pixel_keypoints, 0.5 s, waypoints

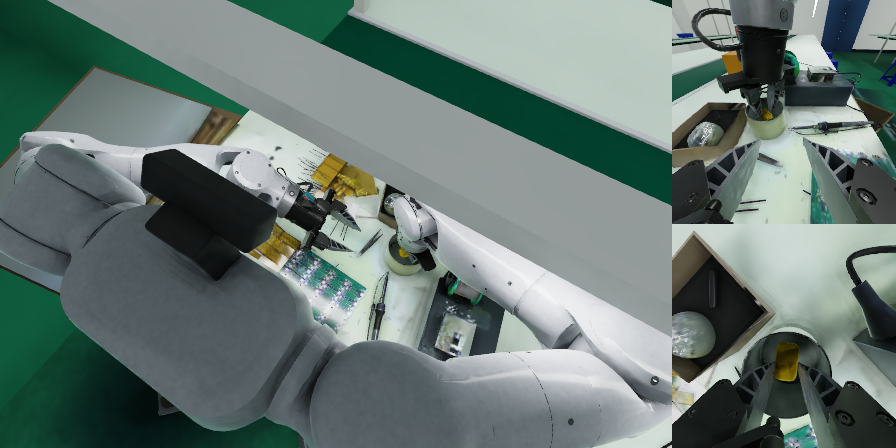R 162 58 823, 5 34 94, 38 86 -33, 25. L 33 34 781, 82 48 31, -35 85 -39, 49. Camera 820, 0 -42 -91

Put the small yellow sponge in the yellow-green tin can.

R578516520564524520576559514 L468483500510547498522501502
